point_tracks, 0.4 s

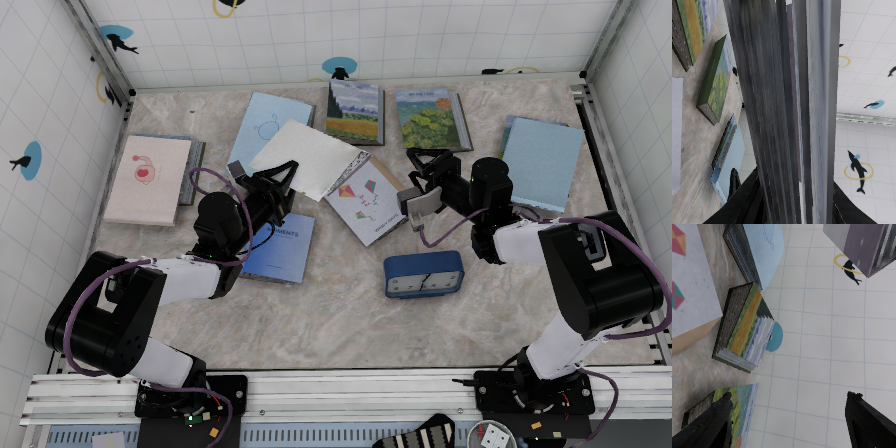R 150 -113 967, -63 -54 56, -17 -61 -77, 60. L -80 -96 923, 60 -70 38, -13 -56 -82, 25. Camera 943, -5 -49 -87
0: (462.4, 196.5, 0.900)
1: (415.3, 179.0, 0.998)
2: (413.1, 150.0, 0.936)
10: (249.0, 217.5, 0.877)
11: (290.0, 163.7, 0.904)
12: (295.0, 179.3, 0.941)

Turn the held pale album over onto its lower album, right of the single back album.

0: (444.8, 203.3, 0.858)
1: (375.7, 189.7, 0.922)
2: (385.7, 158.7, 0.819)
10: (249.0, 217.5, 0.877)
11: (291.4, 168.1, 0.914)
12: (293.6, 175.1, 0.931)
